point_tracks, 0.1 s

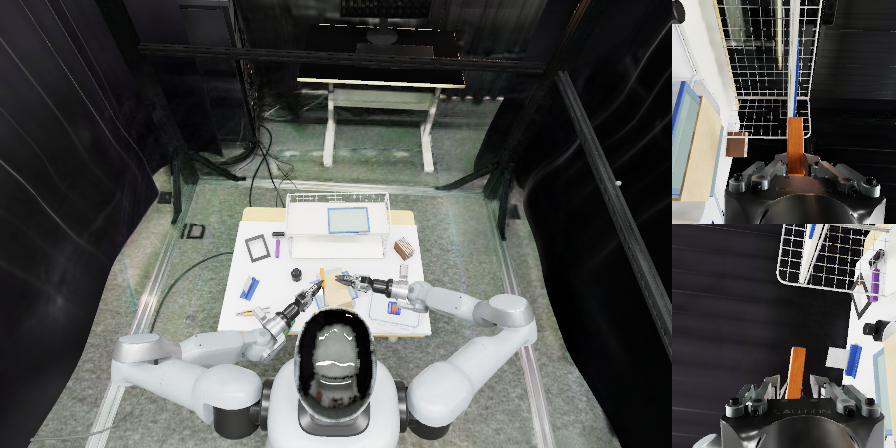R 7 192 1334, -98 -17 12, 4 44 90, 35. L -51 208 1327, 68 -60 43, 2 -57 -82, 18. Camera 1406, 1 -57 -82
0: (371.8, 285.0, 1.319)
1: (337.8, 276.1, 1.309)
2: (338.3, 281.1, 1.359)
10: (296.6, 307.2, 1.276)
11: (321.3, 281.0, 1.312)
12: (321.5, 285.8, 1.343)

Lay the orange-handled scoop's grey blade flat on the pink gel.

0: (374.2, 279.9, 1.325)
1: (339.6, 275.2, 1.312)
2: (340.6, 278.1, 1.364)
10: (296.7, 307.3, 1.276)
11: (321.3, 282.0, 1.317)
12: (321.5, 285.1, 1.337)
